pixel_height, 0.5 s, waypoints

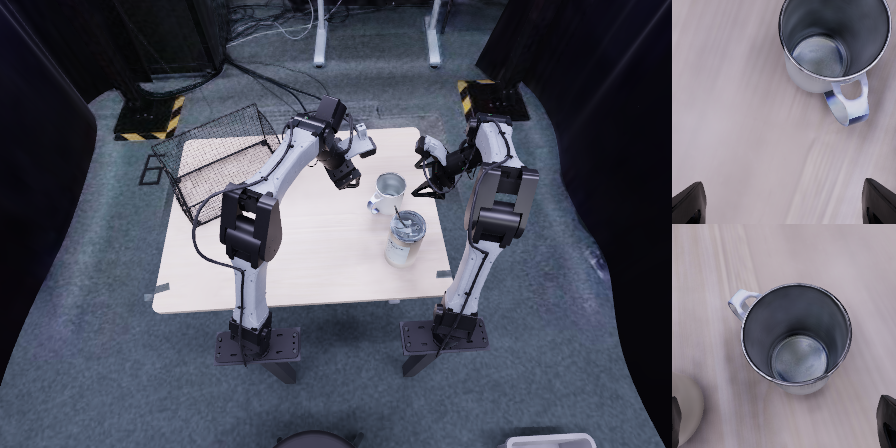R 199 797 584, -74 67 7, 19 12 97, 98. L 16 779 594, 40 89 21, 40 4 -92, 77. Camera 949, -2 87 49, 100 2 0

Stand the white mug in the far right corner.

R415176151513492511500 L286163199501490530478
